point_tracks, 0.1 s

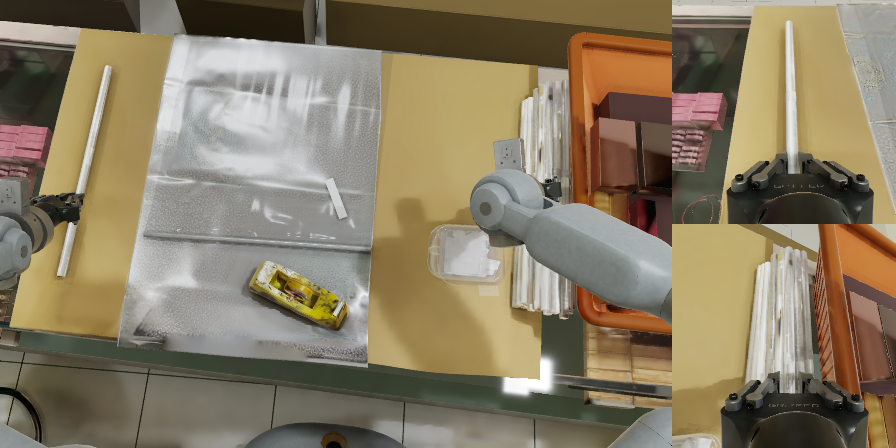R 371 -67 1161, 48 -13 87, 87 -7 -49, 22. L -481 -54 1218, 5 -31 95, 100 7 -2, 14. Camera 1155, 0 -33 -94
0: (529.9, 192.7, 1.057)
1: (532.8, 187.7, 1.171)
2: (557.0, 185.4, 1.151)
10: (48.0, 214.2, 1.104)
11: (86.8, 195.8, 1.218)
12: (68.9, 194.4, 1.219)

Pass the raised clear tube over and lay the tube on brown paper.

0: (530.6, 194.8, 1.063)
1: (533.2, 189.9, 1.178)
2: (557.4, 187.7, 1.157)
10: (49.5, 215.3, 1.112)
11: (84.2, 196.5, 1.225)
12: (73.7, 195.7, 1.226)
